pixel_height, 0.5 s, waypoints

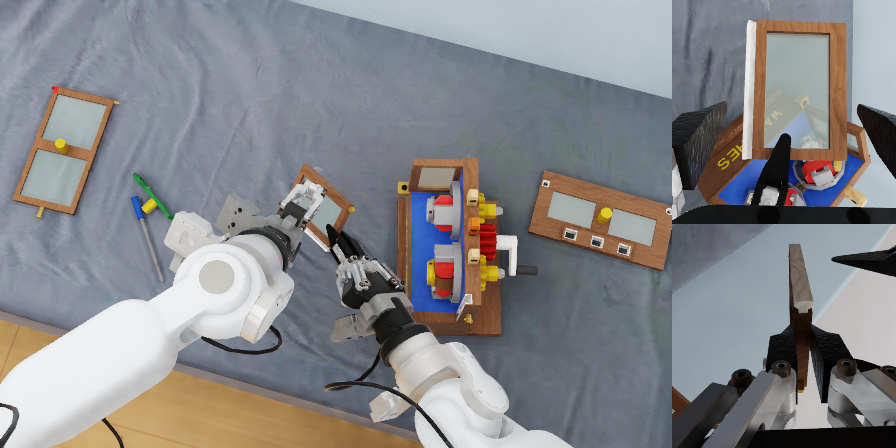R -3 1216 400, -48 20 86, -69 -69 -22, 10. L -32 1204 416, 30 79 54, 41 -61 68, 82. Camera 1417, 0 95 32, 100 0 0

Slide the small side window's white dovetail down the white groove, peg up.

R334231202500500500490 L305220231500500500501
